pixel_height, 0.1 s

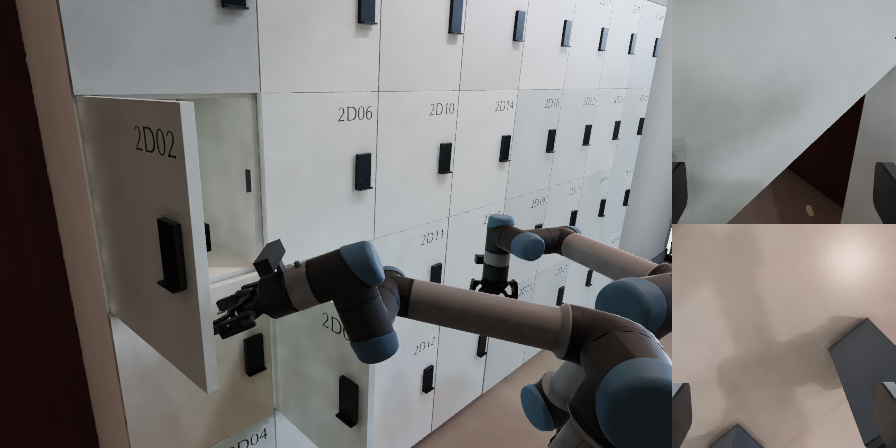R 494 681 1284, -1 100 -5, 100 1 -3, 85. L -211 386 694, -91 39 9, 9 0 100, 85. Camera 888, 0 30 95, 100 0 0

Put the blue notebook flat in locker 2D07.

R491309207 L192322502501502500501
